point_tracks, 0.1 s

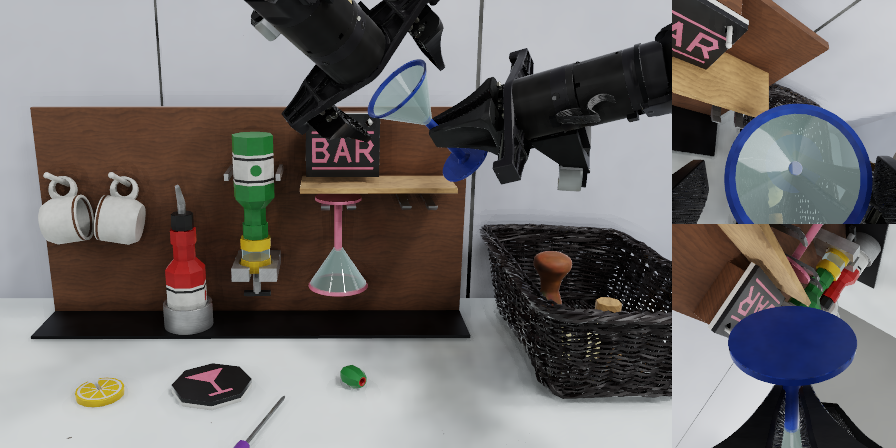R 106 -91 673, -83 17 53, -24 75 -61, 9. L 55 -123 645, 51 28 82, 71 -66 -22, 88. Camera 355, 0 -96 -28
0: (568.3, 98.9, 0.609)
1: (446.7, 121.5, 0.682)
2: (442.4, 141.1, 0.664)
10: (329.4, 27.5, 0.547)
11: (438.1, 51.3, 0.633)
12: (353.7, 132.6, 0.656)

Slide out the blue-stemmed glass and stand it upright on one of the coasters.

0: (568.2, 98.8, 0.609)
1: (446.0, 124.3, 0.679)
2: (443.0, 138.0, 0.667)
10: (329.6, 22.3, 0.546)
11: (438.8, 45.9, 0.632)
12: (354.2, 127.6, 0.656)
